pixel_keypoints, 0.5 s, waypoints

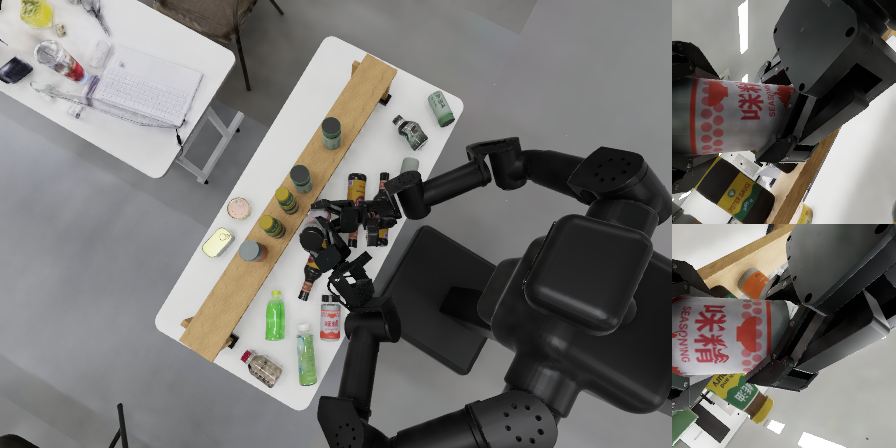R -63 -16 938, -99 5 -11, 2 -84 -54, 62. L -66 9 883, -60 -78 20, -63 61 49, 62. Camera 1124, 0 -14 -99

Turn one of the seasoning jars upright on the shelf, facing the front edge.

R519488501478514508478467494 L502559500468515494481495506
